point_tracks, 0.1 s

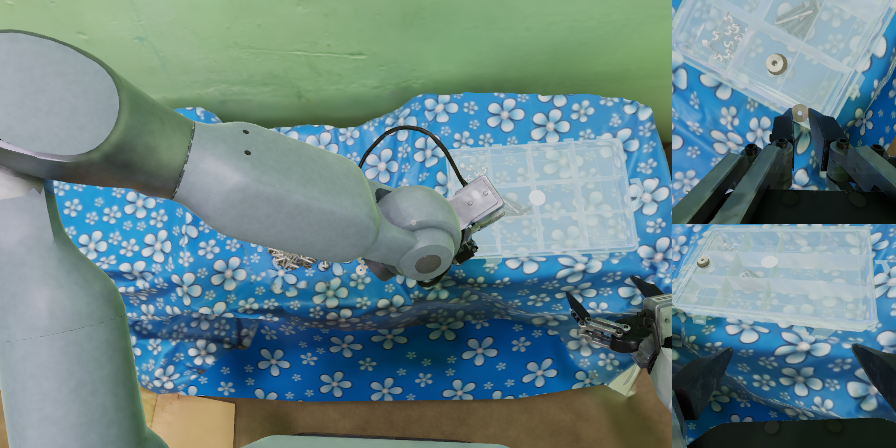R 402 93 742, -15 -55 82, 97 -24 2, 101. L 203 14 784, 40 2 92, 50 83 -24, 15. Camera 873, -9 -31 -95
0: (652.4, 343.4, 0.644)
1: (560.4, 294.0, 0.741)
2: (636.6, 274.9, 0.744)
10: (447.3, 232.2, 0.674)
11: (467.6, 241.4, 0.780)
12: (455.6, 223.5, 0.788)

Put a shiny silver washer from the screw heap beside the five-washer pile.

10: (454.4, 232.0, 0.674)
11: (473.6, 240.2, 0.780)
12: (463.1, 224.4, 0.787)
